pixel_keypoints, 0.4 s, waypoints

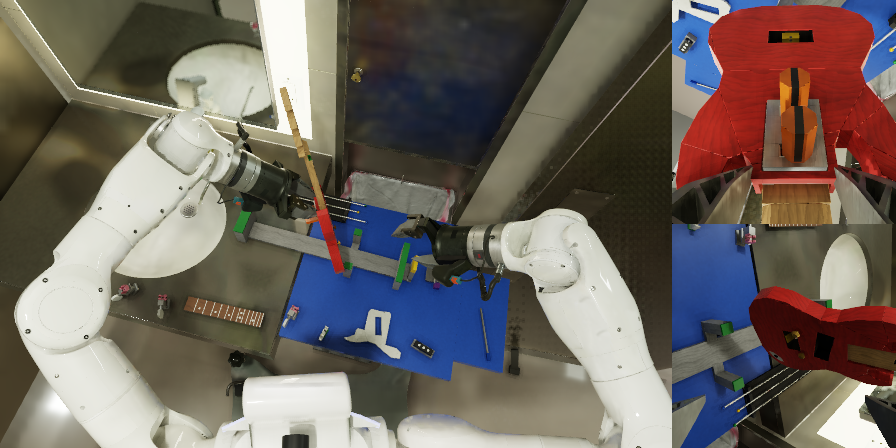R 143 46 863, -69 4 73, -60 -59 -54, 81. L -43 -45 908, 74 31 60, -20 -74 64, 46. Camera 1083, 1 -44 -90

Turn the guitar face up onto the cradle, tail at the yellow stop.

R599516549555536532533494512 L425441502474467479474478513
